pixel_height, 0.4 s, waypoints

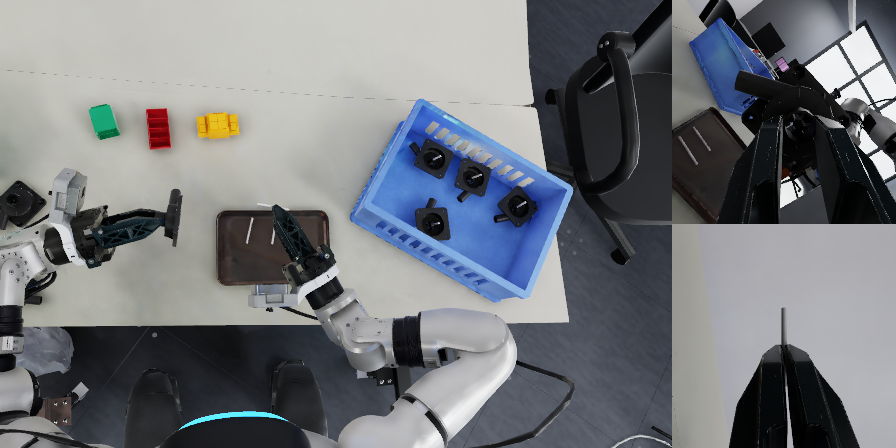R 56 698 161, -53 -14 84, 12 -99 -9, 2. L -100 708 150, 95 -16 27, 2 -82 -57, 17. Camera 860, 18 96 21, 98 -18 0

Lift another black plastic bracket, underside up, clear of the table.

R263208205556484459498 L181209182488496452483
